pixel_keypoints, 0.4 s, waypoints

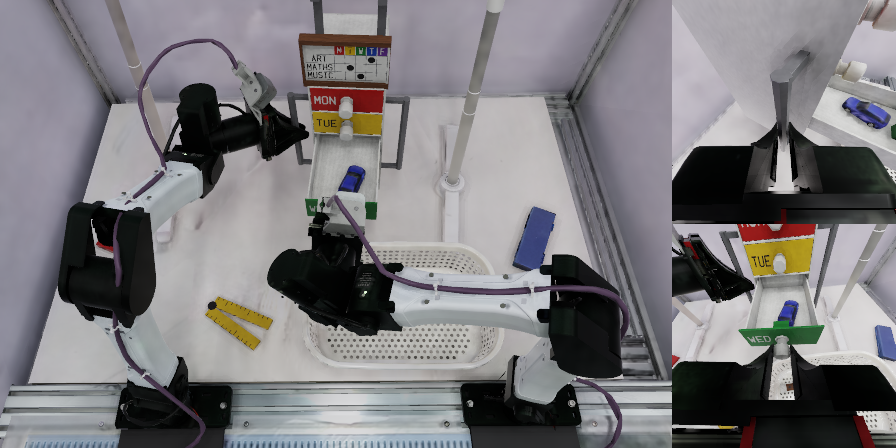R 7 -6 822, 9 -78 62, 99 11 -2, 23. L -67 -177 929, 90 -33 29, 43 76 -49, 12. Camera 944, -2 -51 -86

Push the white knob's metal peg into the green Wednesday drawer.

R501621495499526498511527498 L402382504464354513458344505
